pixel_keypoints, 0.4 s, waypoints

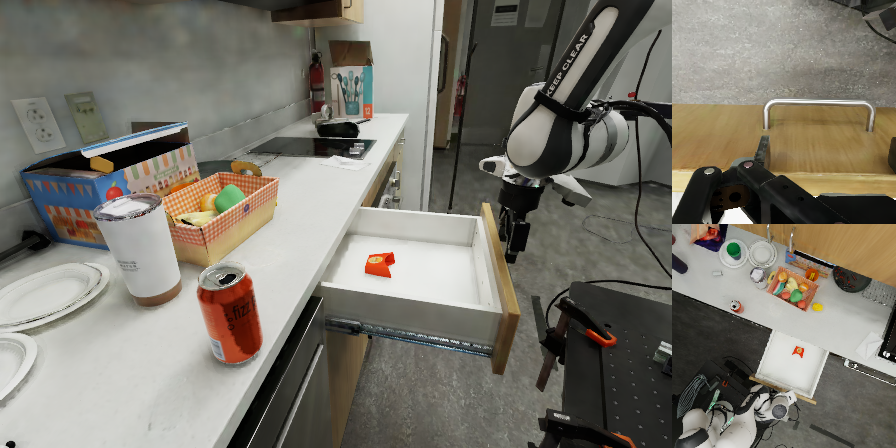R 376 61 731, 3 88 47, -28 46 -85, 88. Camera 543, -4 -89 -46

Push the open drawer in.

R632466546622519540624556545
